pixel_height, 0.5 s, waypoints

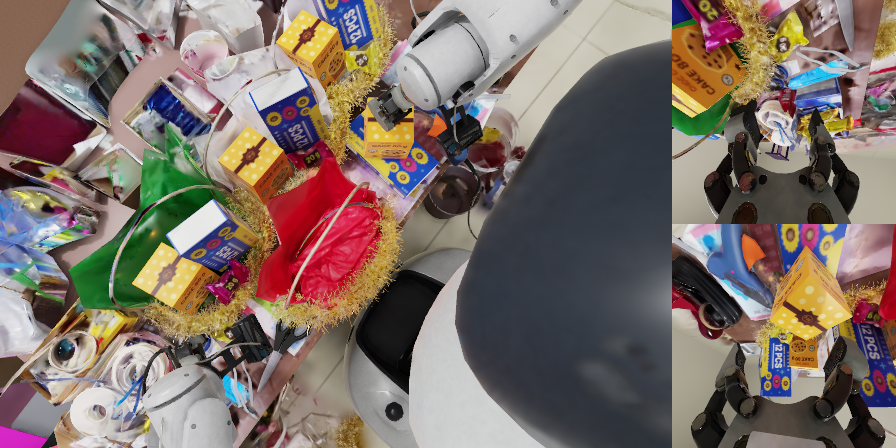R 117 785 339, -5 97 23, -80 10 -59, 111. L -226 825 -112, -23 97 11, 46 20 -86, 66. Camera 975, 0 99 15, 100 0 0

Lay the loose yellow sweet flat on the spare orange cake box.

R405110170490430496499 L224351100482559508500
